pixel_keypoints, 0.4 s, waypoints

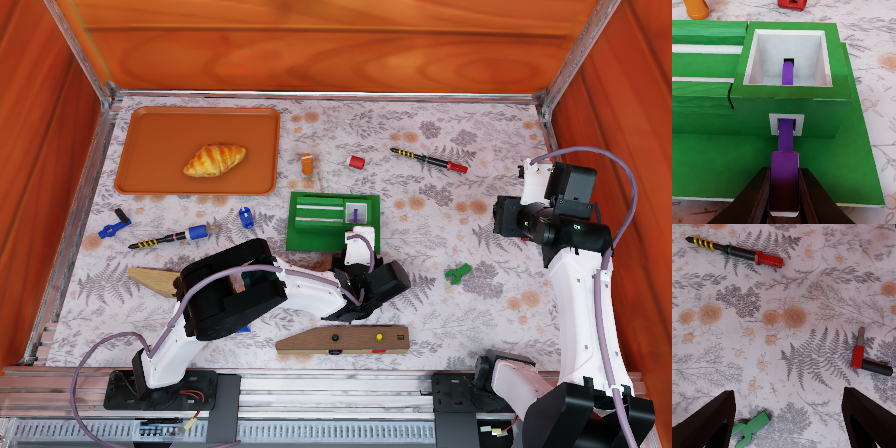R 331 -27 882, -2 -20 98, 100 3 3, 60. L 42 52 1022, 2 -52 85, 100 3 0, 14. Camera 957, 3 -48 -88

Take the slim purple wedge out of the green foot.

R704498500656478500695480500 L519591496523540497513539497
